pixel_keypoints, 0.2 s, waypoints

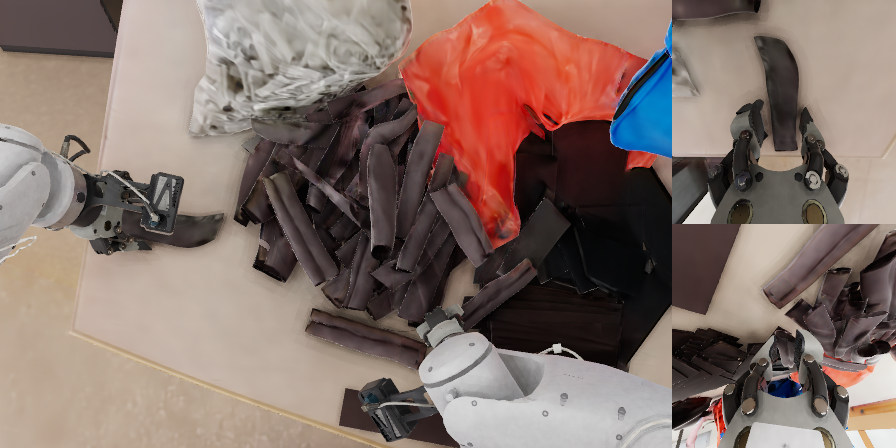R 137 134 1069, 2 -10 99, -54 -84 -8, 24. L -247 1 1141, 45 20 87, -17 98 -14, 47. Camera 1123, 0 -24 -97

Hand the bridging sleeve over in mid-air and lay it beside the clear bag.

R623701494616673494607653496 L245469494306536495316462494
